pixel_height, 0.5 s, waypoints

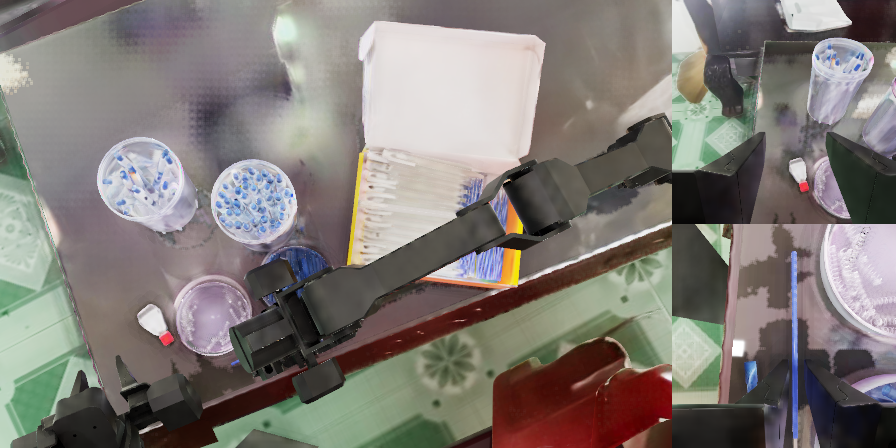R -76 1116 8, -30 94 -16, -44 1 90, 10. L -256 882 -32, -31 56 77, 93 -1 38, 39. Camera 1130, 0 99 15, 100 0 0

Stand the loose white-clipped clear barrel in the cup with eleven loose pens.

R301326065500500501501 L102374248501499500499
